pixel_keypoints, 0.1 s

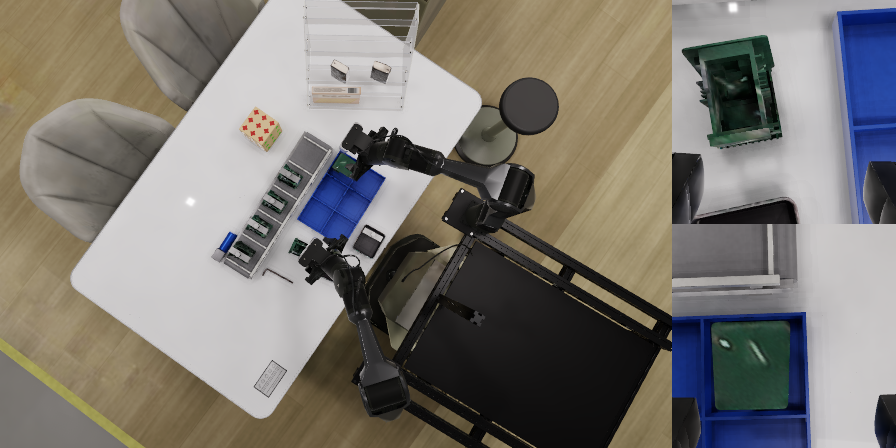R 62 -195 1048, -37 -16 91, 54 -84 8, 69. L -50 82 1078, -39 -25 88, 63 -78 6, 63. Camera 1187, 0 -5 -100

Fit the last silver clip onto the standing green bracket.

R542396500513419500531376500 L505565498502525501478555497
